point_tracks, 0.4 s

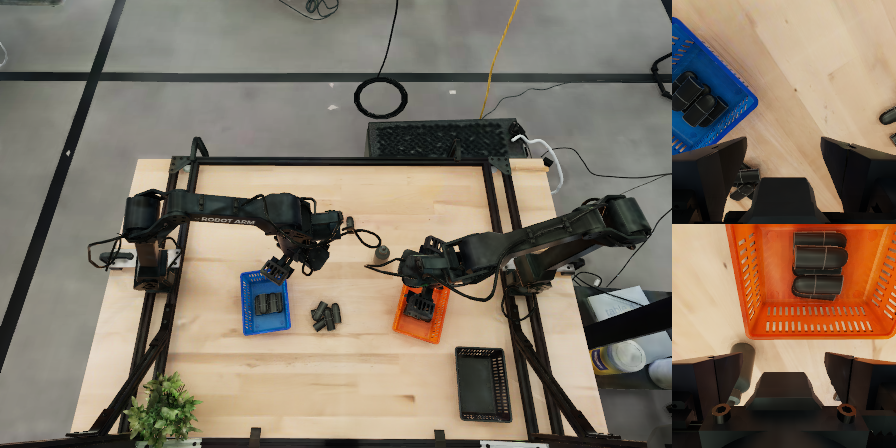R 181 136 958, -33 28 90, -31 87 -39, 69. L -96 80 977, -1 40 91, 56 -76 34, 63. Camera 1031, 0 -41 -91
0: (441.6, 272.5, 0.850)
1: (417.3, 264.4, 0.975)
2: (408.3, 299.2, 0.940)
10: (291.5, 238.6, 0.867)
11: (306.2, 243.8, 0.991)
12: (285.8, 270.8, 0.963)

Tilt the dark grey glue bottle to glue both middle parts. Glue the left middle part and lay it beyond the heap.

0: (443.2, 264.6, 0.863)
1: (413.1, 253.9, 0.984)
2: (403.6, 288.5, 0.949)
10: (306.7, 224.9, 0.898)
11: (323.5, 234.3, 1.019)
12: (296.0, 253.6, 0.998)
